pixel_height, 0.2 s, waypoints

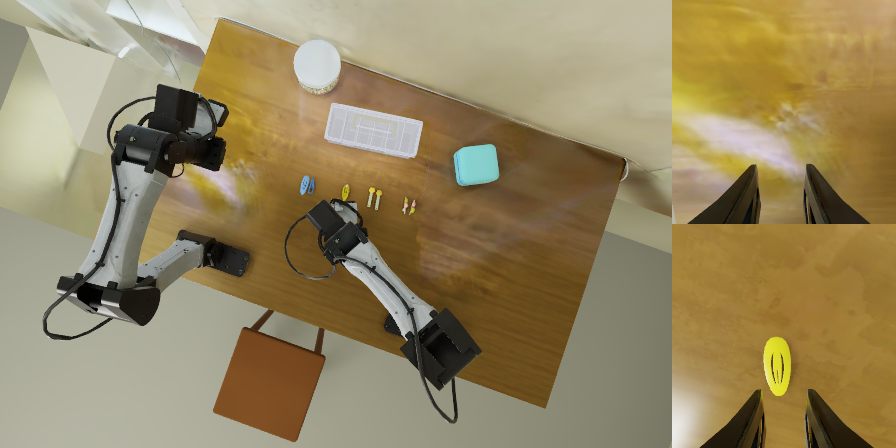R 20 896 -16, 1 100 -1, 100 -1 7, 26. L -274 767 194, 9 97 23, 94 0 -34, 28. Camera 942, -1 100 4, 100 1 0

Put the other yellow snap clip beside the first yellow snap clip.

R345244032501498500501 L215149175500500500501
